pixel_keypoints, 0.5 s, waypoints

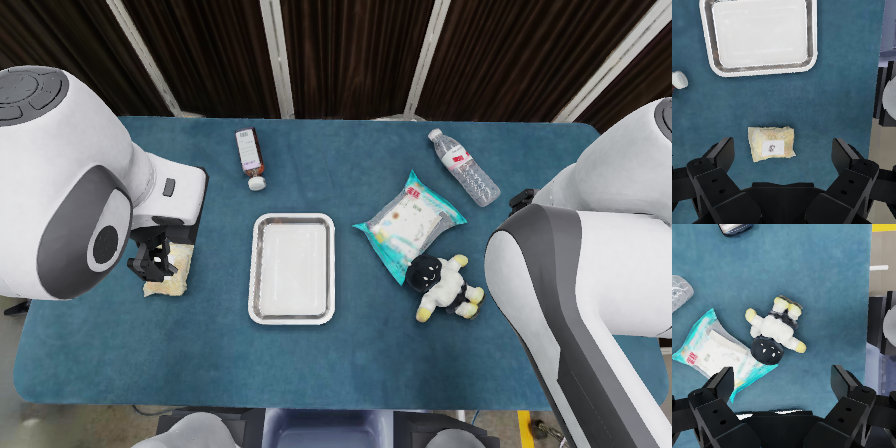R 261 51 574, 0 36 93, -7 93 -36, 85. L -242 26 584, -3 37 93, -7 93 -37, 85. Camera 868, 1 -36 -93

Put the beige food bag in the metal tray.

L312484585323575565354490567
